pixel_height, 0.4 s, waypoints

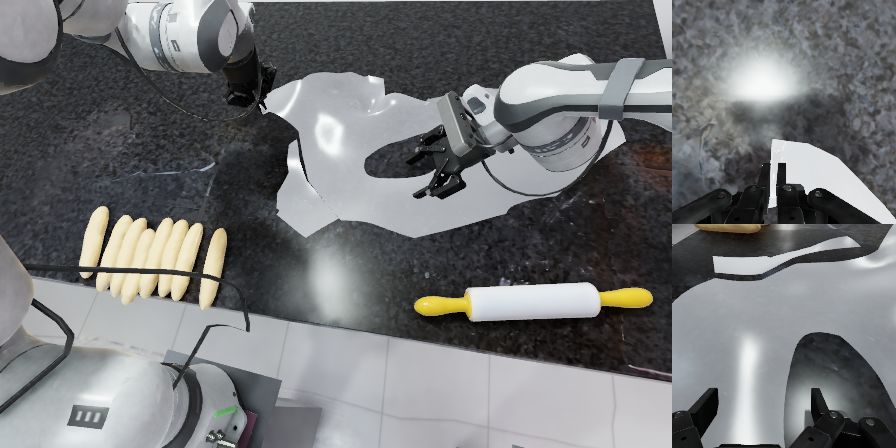R 72 697 435, -76 64 -9, -11 0 99, 80. L -259 647 630, -1 100 10, 80 -5 60, 9. Camera 717, -11 89 44, 99 13 0

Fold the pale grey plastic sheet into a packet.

R412179021500500500499 L256086128518508506492
